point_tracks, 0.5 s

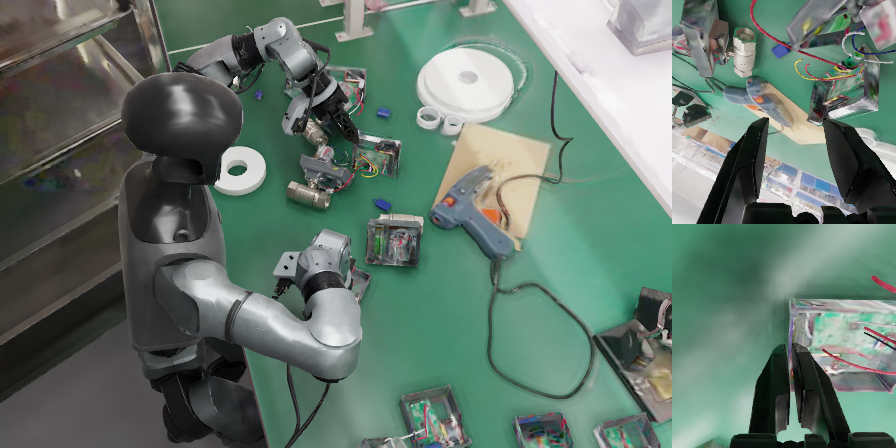R -11 140 1062, -3 58 81, 41 -73 54, 3. L 28 -161 1140, 54 64 55, -21 -53 82, 40. Camera 972, 0 -58 -82
0: (331.2, 270.6, 0.964)
1: (326.5, 314.1, 1.056)
2: (332.2, 303.0, 1.068)
10: (314.3, 82.3, 1.074)
11: (348.1, 126.8, 1.164)
12: (355.8, 140.7, 1.115)

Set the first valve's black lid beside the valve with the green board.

0: (341.8, 269.7, 0.956)
1: (336.7, 312.7, 1.048)
2: (341.6, 302.9, 1.059)
10: (314.1, 81.9, 1.074)
11: (348.1, 126.3, 1.164)
12: (355.9, 140.2, 1.114)
